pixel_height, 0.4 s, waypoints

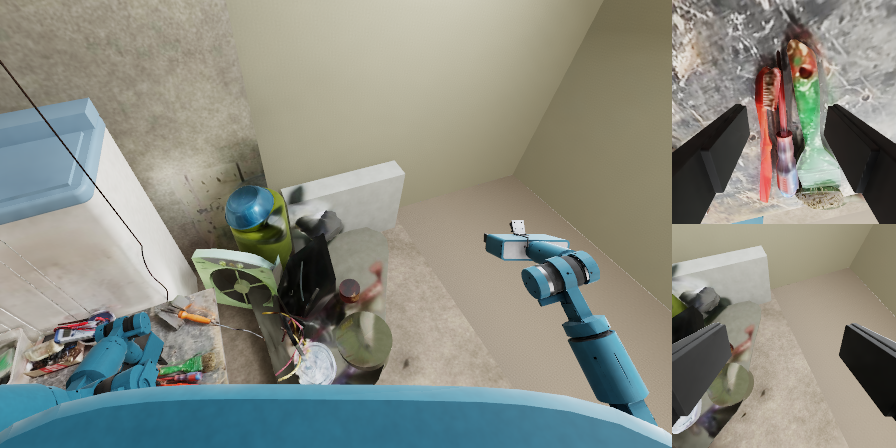R 436 666 532, 4 66 75, 100 -3 -3, 72. L -557 1045 310, 1 100 1, 2 -1 100, 52. Base. Camera 1102, -1 75 66, 100 1 0

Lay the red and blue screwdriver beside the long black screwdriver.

R502238436 L164375056498490500501 B500500500
